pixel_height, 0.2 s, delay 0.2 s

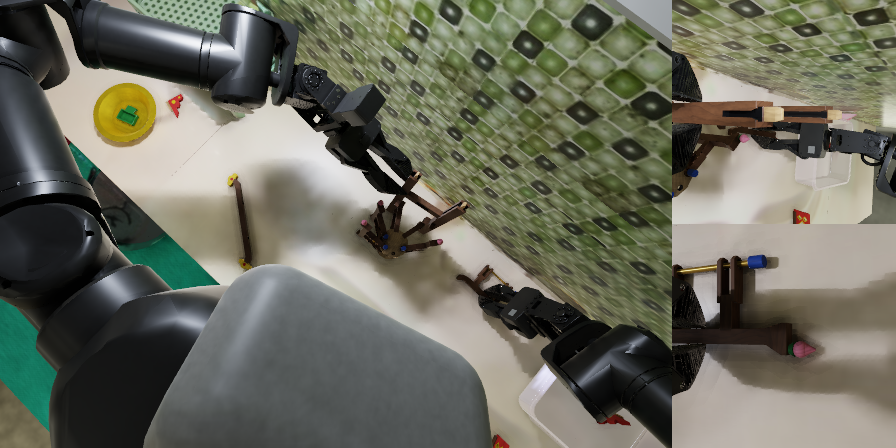R 345 837 -38, -18 97 18, -70 0 -71, 12. L 126 632 168, 71 50 -49, -57 0 -82, 16. Camera 851, 0 99 15, 100 0 0

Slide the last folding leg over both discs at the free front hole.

R485296015500500500488 L404187218499500500523
